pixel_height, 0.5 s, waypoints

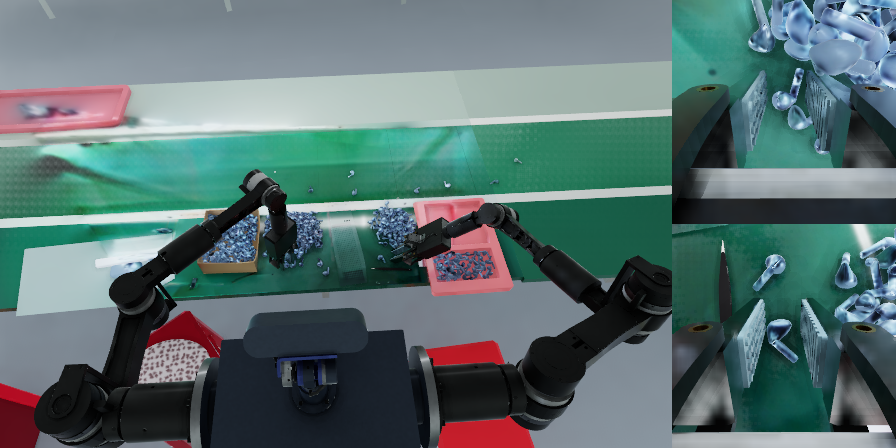R 178 1131 634, -59 80 10, 16 0 99, 24. L -179 1136 615, -6 100 4, 60 1 80, 27. Camera 1152, -1 83 56, 100 1 0

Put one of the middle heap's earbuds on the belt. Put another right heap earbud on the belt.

R396255021500500500484 L285262016500500500485
